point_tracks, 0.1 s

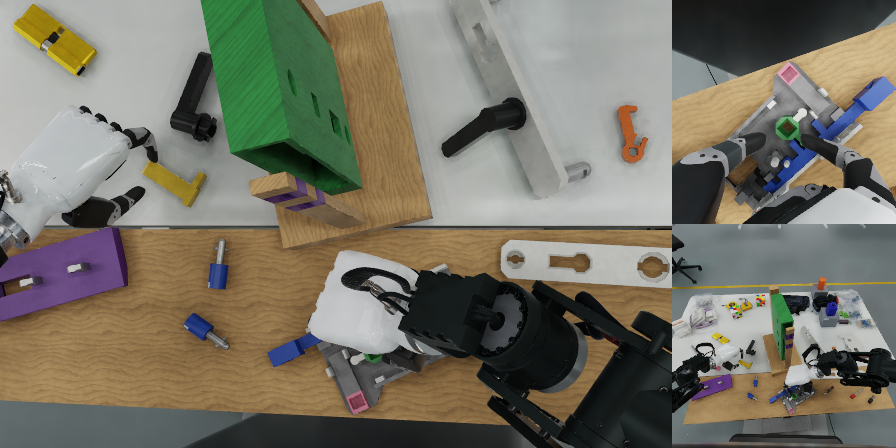R 31 121 797, 15 43 89, -91 -30 30, 28, tips -3 112 204, -4 160 210, -13 120 143, -34 125 144, -52 130 146. L -202 -53 897, 48 5 87, 44 -88 -19, 31, tips 11 110 206, 12 161 211, 20 119 144, 41 125 145, 59 131 146. Camera 859, -21 -8 -97
0: (351.6, 308.5, 0.690)
1: (391.7, 360.1, 0.790)
2: (345.5, 342.7, 0.804)
3: (-0.003, 0.112, 0.204)
4: (-0.004, 0.160, 0.210)
5: (-0.013, 0.120, 0.143)
6: (-0.034, 0.125, 0.144)
7: (-0.052, 0.130, 0.146)
10: (60.1, 162.0, 0.792)
11: (156.0, 153.2, 0.892)
12: (137.4, 195.4, 0.902)
13: (0.011, 0.110, 0.206)
14: (0.012, 0.161, 0.211)
15: (0.020, 0.119, 0.144)
16: (0.041, 0.125, 0.145)
17: (0.059, 0.131, 0.146)

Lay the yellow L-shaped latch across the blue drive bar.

0: (351.1, 306.7, 0.688)
1: (395.1, 360.1, 0.787)
2: (341.4, 339.9, 0.803)
10: (61.8, 162.4, 0.794)
11: (156.8, 154.9, 0.894)
12: (139.2, 194.7, 0.903)
13: (0.011, 0.109, 0.206)
14: (0.012, 0.161, 0.212)
